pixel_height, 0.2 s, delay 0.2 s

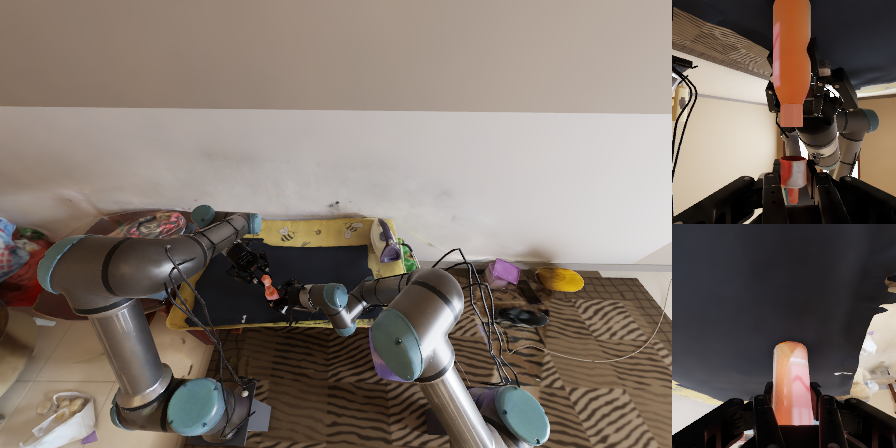R -239 925 408, -81 55 23, -27 0 -96, 42. L -242 796 412, 76 9 -65, 65 1 76, 29. Camera 1049, 0 77 64, 100 0 0

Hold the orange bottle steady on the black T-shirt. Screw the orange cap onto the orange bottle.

R273296124500500500461 L265281242501501500471
